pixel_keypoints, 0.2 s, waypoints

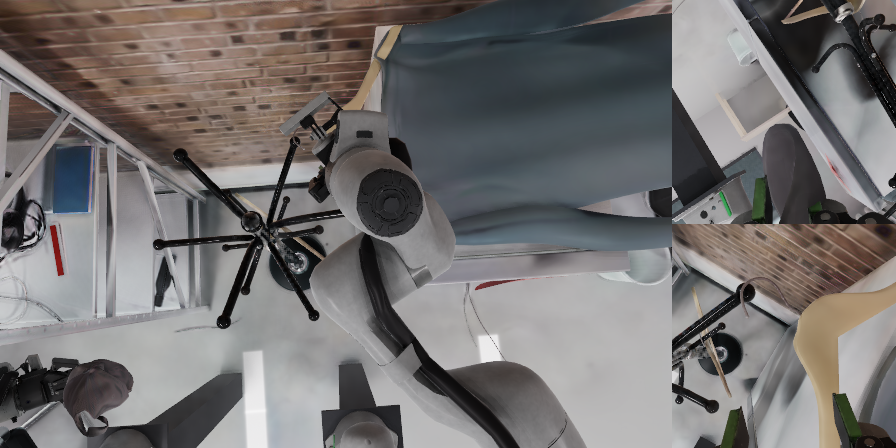R 3 -112 791, -15 -27 95, 73 -68 -8, 57. L -613 378 1171, 86 -21 46, -8 -95 -30, 23. Camera 2419, 0 -15 -99

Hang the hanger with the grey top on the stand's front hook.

R534409555499418543535376550 L192749505245712513247721508
